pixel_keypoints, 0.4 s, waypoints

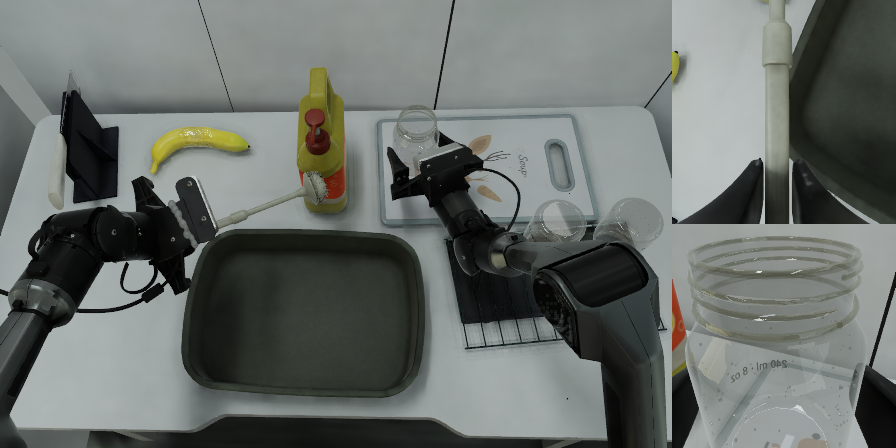R 133 -127 930, -34 -74 58, 93 -34 11, 77. L -202 16 785, 24 1 97, 39 92 -11, 15. Camera 869, -5 -46 -89

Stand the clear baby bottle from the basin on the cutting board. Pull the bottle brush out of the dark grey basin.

R611468516558400513598380511 L308518500359527501354508499
